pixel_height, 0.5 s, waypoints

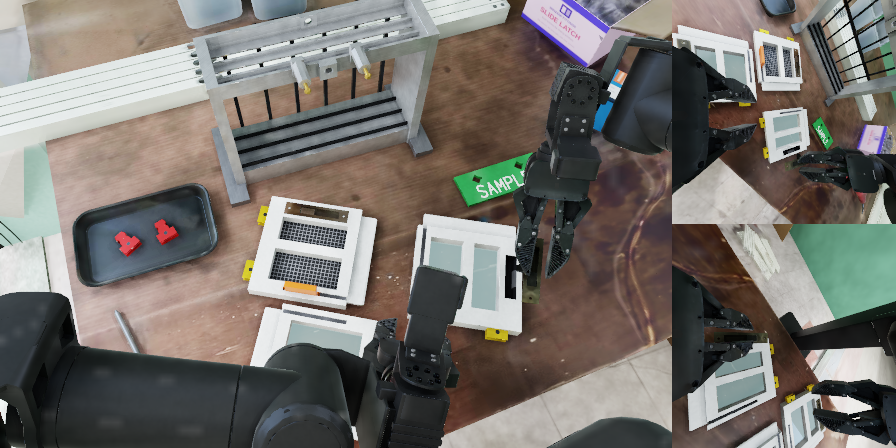R 279 698 286, -2 76 -65, -96 16 23, 22. L 96 669 181, 15 82 55, 96 0 -26, 43. Camera 783, 0 89 45, 100 0 0

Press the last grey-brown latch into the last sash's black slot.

R522267069499496499478 L411334114500500500501
